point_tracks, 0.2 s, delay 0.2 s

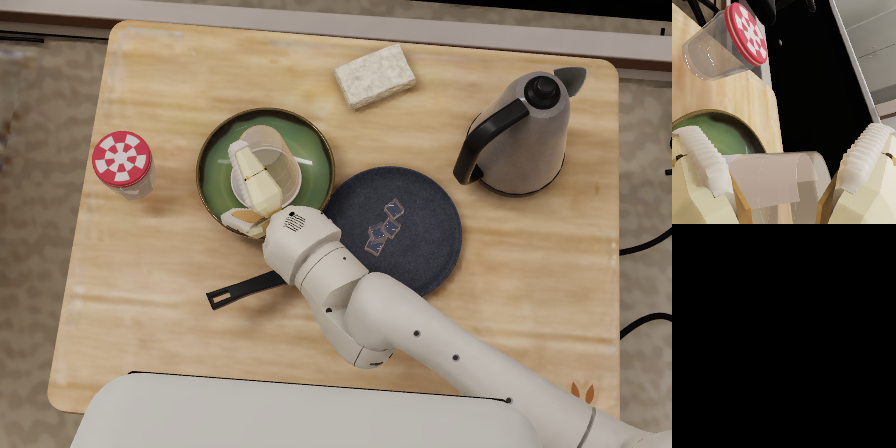R -136 -57 1267, -69 -61 39, 17 -66 -73, 117. Camera 1333, 0 -29 -96
0: (294.6, 236.5, 1.221)
1: (229.4, 215.3, 1.317)
2: (239.2, 144.4, 1.217)

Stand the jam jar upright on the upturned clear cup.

0: (247.9, 242.7, 1.202)
1: (217.5, 206.5, 1.320)
2: (171.7, 164.4, 1.200)
